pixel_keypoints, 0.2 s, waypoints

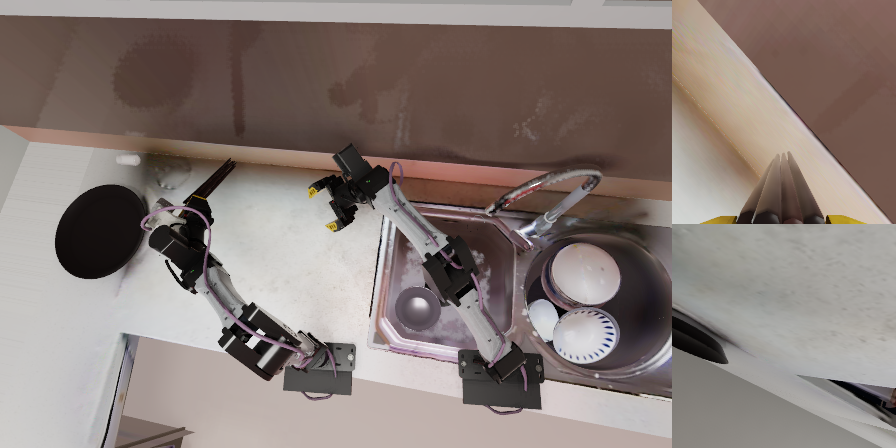R -38 -37 1102, -65 34 68, 50 86 5, 79. L -360 -54 1066, -18 -78 60, 63 -56 -54, 26. Camera 1373, -16 -30 -94

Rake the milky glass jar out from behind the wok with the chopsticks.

R517451498475451498496505499 L343515509339458514336466499
